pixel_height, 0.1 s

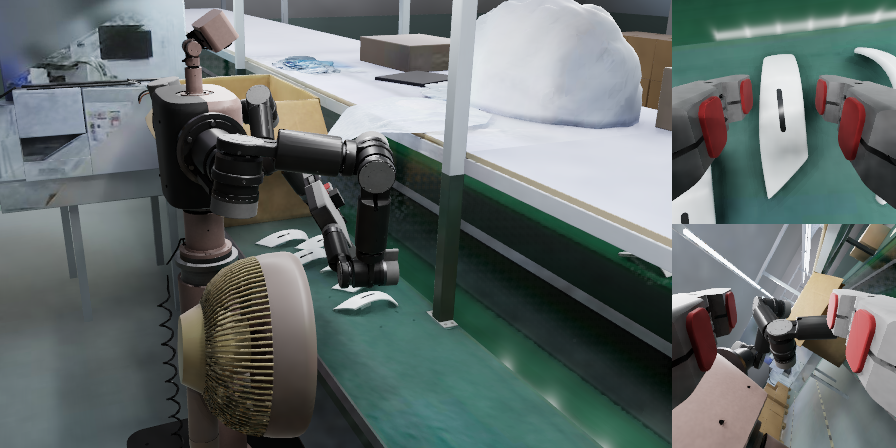R -52 495 1748, -16 -26 95, 39 87 31, 104. L 65 834 1964, 51 83 22, 28 8 -96, 76. Camera 867, 0 34 94, 100 0 0

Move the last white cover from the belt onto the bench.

R316172372500500500501 L357258044500500500495
